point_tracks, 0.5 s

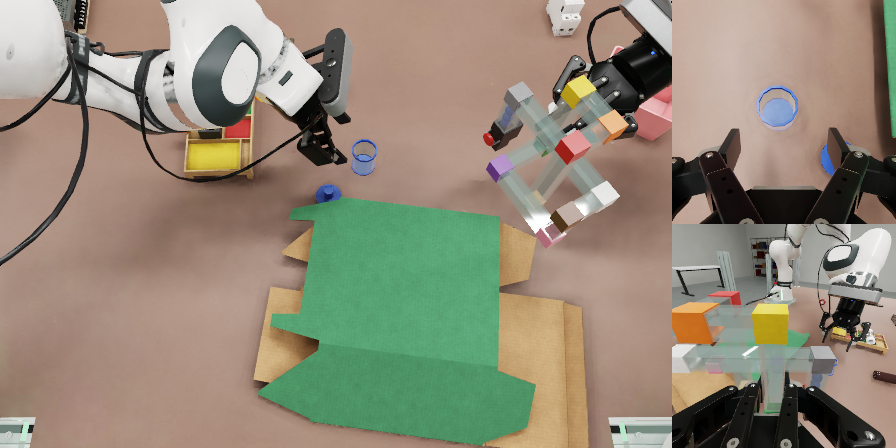R 294 -128 747, -80 55 23, -47 -82 33, 24. L 11 -134 873, 51 39 77, -9 91 -40, 74. Camera 834, 1 -40 -92
0: (630.7, 77.3, 0.719)
1: (559.6, 143.4, 0.740)
2: (540.3, 118.8, 0.754)
10: (301.1, 98.5, 0.781)
11: (340.2, 166.1, 0.854)
12: (345.1, 116.4, 0.892)

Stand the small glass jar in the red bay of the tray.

0: (630.6, 77.1, 0.719)
1: (554.1, 136.4, 0.744)
2: (545.4, 125.3, 0.750)
10: (303.8, 97.9, 0.786)
11: (343.0, 164.9, 0.859)
12: (348.0, 115.4, 0.896)
